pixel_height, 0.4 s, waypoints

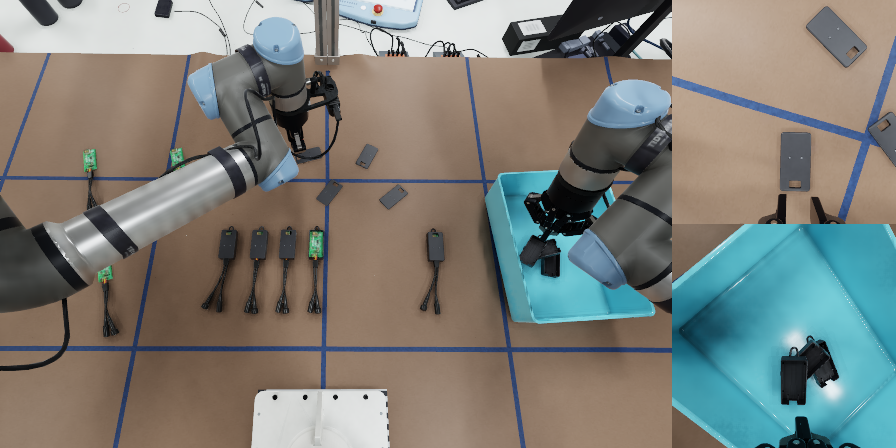R 428 671 225, 11 96 -27, 77 -26 -58, 0. L -87 737 469, 0 100 0, 28 0 -96, 25. Camera 796, 1 94 34, 100 -1 0

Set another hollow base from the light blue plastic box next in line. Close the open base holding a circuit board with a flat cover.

R548234123500501499499 L296144061500500500501
